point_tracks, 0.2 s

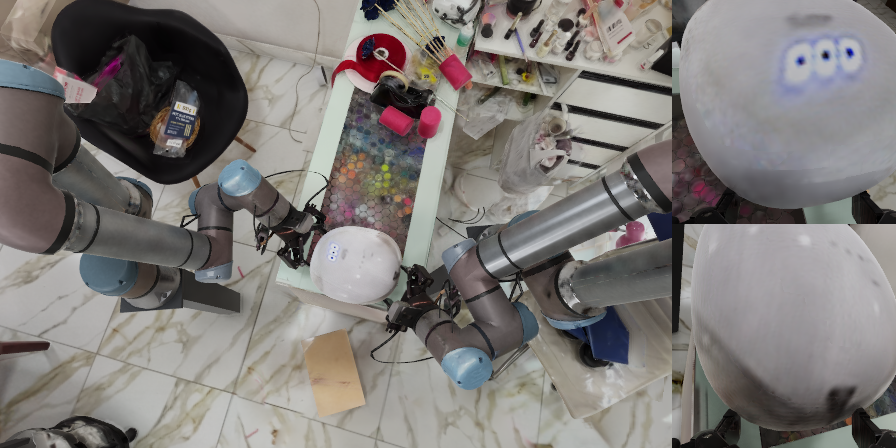R 145 143 958, -30 -37 88, 41 -88 -23, 88. L -43 70 995, 52 54 66, -47 83 -31, 88. Camera 1858, -1 -27 -96
0: (419.0, 310.0, 0.852)
1: (385.5, 301.0, 0.970)
2: (405.1, 263.6, 0.945)
10: (290.9, 226.2, 0.915)
11: (308.6, 269.9, 0.978)
12: (329.1, 233.9, 1.011)

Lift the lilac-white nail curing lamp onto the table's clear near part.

0: (417.6, 301.2, 0.862)
1: (384.4, 292.9, 0.979)
2: (404.5, 256.0, 0.955)
10: (294.1, 217.6, 0.924)
11: (311.5, 261.5, 0.987)
12: (332.3, 226.2, 1.018)
